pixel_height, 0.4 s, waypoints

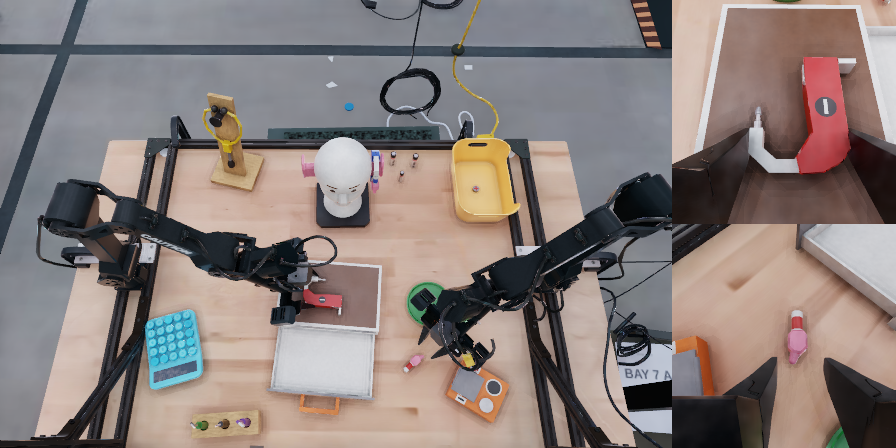R 181 986 154, -48 78 -41, -66 0 76, 34. L -66 973 273, 64 77 -6, -8 -1 -100, 64. Camera 1031, -1 91 40, 100 1 0

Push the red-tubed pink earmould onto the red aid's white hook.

R418358016500500500501 L312290059500500500459
